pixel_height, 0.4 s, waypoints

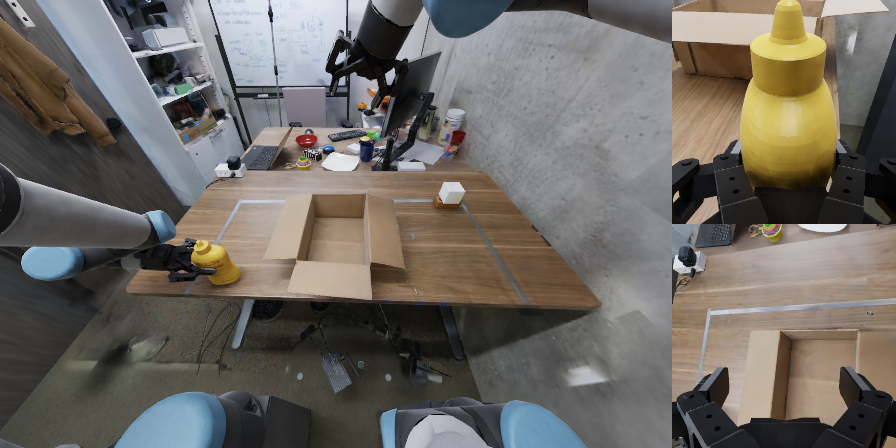R 37 128 499, -30 85 43, 95 32 4, 85. L -379 513 343, 90 42 14, 15 1 -99, 54. Camera 615, -1 72 69, 100 2 0

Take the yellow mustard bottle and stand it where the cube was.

R354098487500500500501 L213262099500500500531
